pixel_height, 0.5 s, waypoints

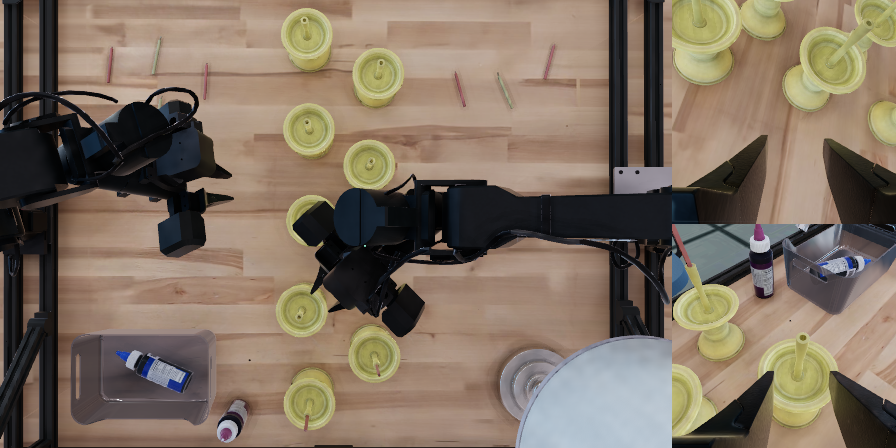R -14 708 -91, -59 57 -58, -70 0 72, 28. L -150 718 50, 64 76 -10, 17 -27 -95, 28. Camera 852, 0 100 0, 100 0 0

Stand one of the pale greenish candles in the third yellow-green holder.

R323295144502498496501 L208173122496489509501
